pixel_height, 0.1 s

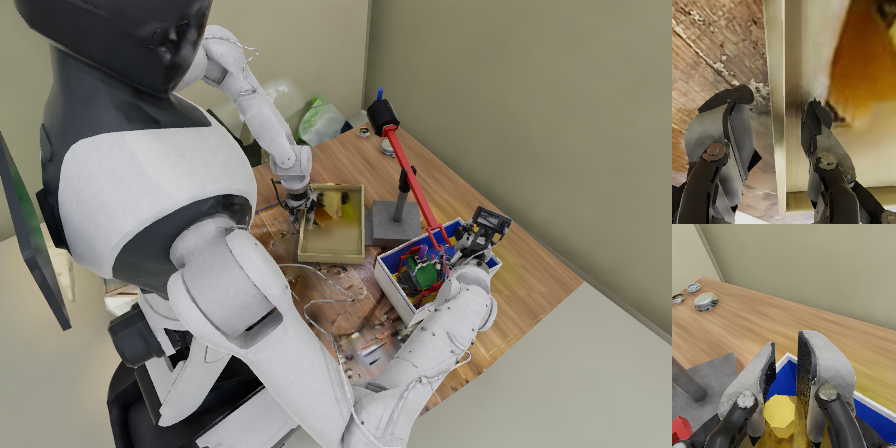R 348 668 491, 35 7 93, 92 16 -36, 14. L -103 876 655, 5 100 -1, 100 -5 -4, 30. Camera 919, 0 81 58, 100 0 0

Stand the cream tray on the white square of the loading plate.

R475222245498499501497 L304217045500500500501
